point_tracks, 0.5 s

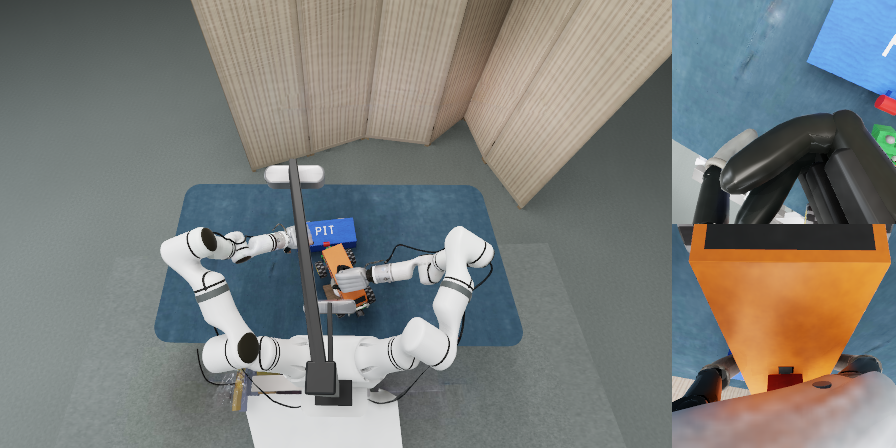R 33 186 1164, -17 3 98, -91 37 -17, 78, tips -4 76 142, -13 144 153, -14 79 81, -30 80 71, -46 83 61. L -148 91 1205, -16 55 82, 86 -33 38, 50, tips 2 84 132, 20 130 150, 18 80 81, 34 81 71, 54 79 71. Camera 1288, -1 -48 -88
0: (352.4, 279.7, 1.046)
1: (357.2, 269.7, 1.173)
2: (332.7, 280.3, 1.156)
3: (-0.004, 0.076, 0.142)
4: (-0.013, 0.144, 0.153)
5: (-0.014, 0.079, 0.081)
6: (-0.030, 0.080, 0.071)
7: (-0.046, 0.083, 0.061)
10: (298.9, 231.3, 1.106)
11: (305.3, 244.9, 1.218)
12: (288.4, 251.5, 1.191)
13: (0.002, 0.084, 0.132)
14: (0.020, 0.130, 0.150)
15: (0.018, 0.080, 0.081)
16: (0.034, 0.081, 0.071)
17: (0.054, 0.079, 0.071)

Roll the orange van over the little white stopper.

0: (364.7, 265.1, 1.046)
1: (364.2, 259.0, 1.168)
2: (350.7, 262.8, 1.161)
4: (-0.013, 0.143, 0.153)
10: (298.8, 231.4, 1.106)
11: (305.9, 244.6, 1.219)
12: (287.7, 251.8, 1.190)
14: (0.020, 0.129, 0.150)
16: (0.033, 0.081, 0.071)
